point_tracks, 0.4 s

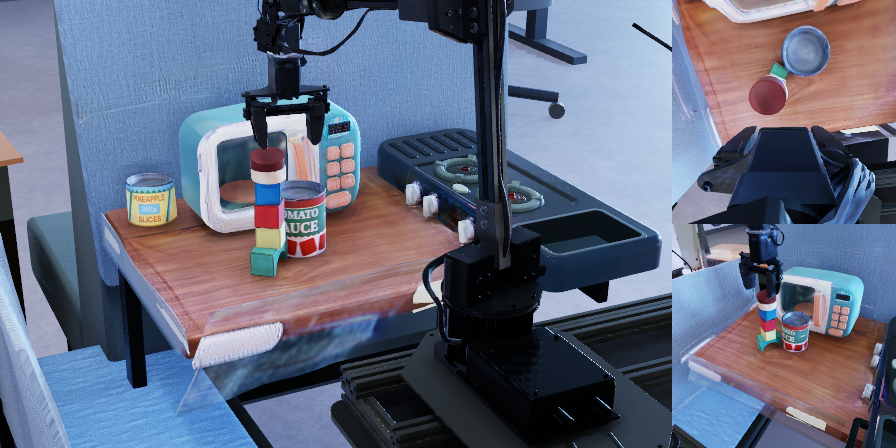R -57 -105 1361, 0 92 40, 97 -10 24, 55. Camera 638, 0 -91 -40
0: (285.2, 32.4, 1.313)
1: (255.2, 136.7, 1.352)
2: (318.4, 131.2, 1.370)

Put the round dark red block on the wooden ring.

0: (287.2, 26.0, 1.307)
1: (255.6, 130.2, 1.347)
2: (319.4, 125.2, 1.365)
